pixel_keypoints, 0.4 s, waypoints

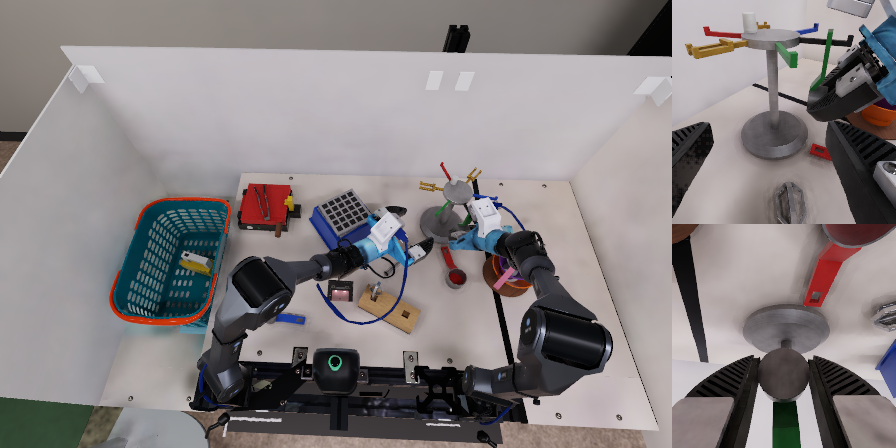R 346 22 959, -18 -13 97, -96 25 -14, 42. L 208 7 920, 82 -35 45, 54 72 -43, 95. Camera 1077, -1 -50 -86

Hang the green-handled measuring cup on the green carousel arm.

R651522495628509492622512498 L544529500593530498564479502
